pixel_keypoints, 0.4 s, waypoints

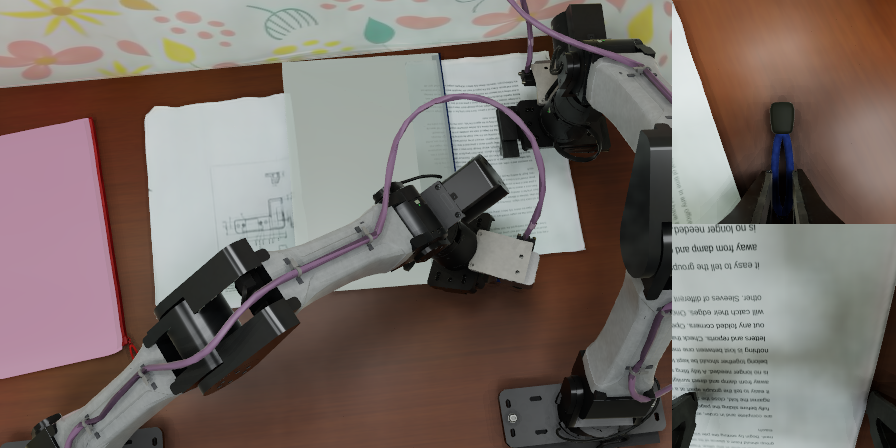R 279 -107 1064, -7 26 96, 99 -7 9, 89. L 204 65 1021, 58 39 72, -29 92 -26, 10. Camera 1018, 0 -25 -97

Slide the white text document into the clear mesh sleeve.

R694342496626397496705391497 L609523500650584501654562499
